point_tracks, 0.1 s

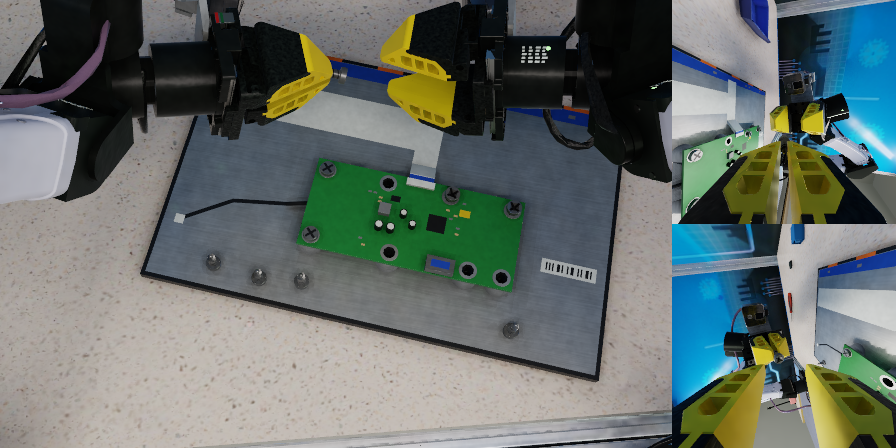R 52 -127 656, -96 -6 26, 19 50 84, 40. L -16 -124 649, 96 -10 28, 22 -37 -90, 6. Camera 711, 2 -37 -93
0: (548.5, 72.7, 0.625)
1: (394.1, 46.0, 0.631)
2: (403.2, 94.2, 0.681)
10: (168.1, 80.1, 0.616)
11: (319.7, 63.4, 0.637)
12: (313.3, 80.8, 0.661)

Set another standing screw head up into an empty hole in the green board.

0: (540.9, 73.5, 0.623)
1: (388.8, 39.2, 0.609)
2: (388.9, 84.1, 0.663)
10: (168.6, 77.6, 0.615)
11: (321.0, 54.4, 0.626)
12: (318.7, 67.9, 0.644)
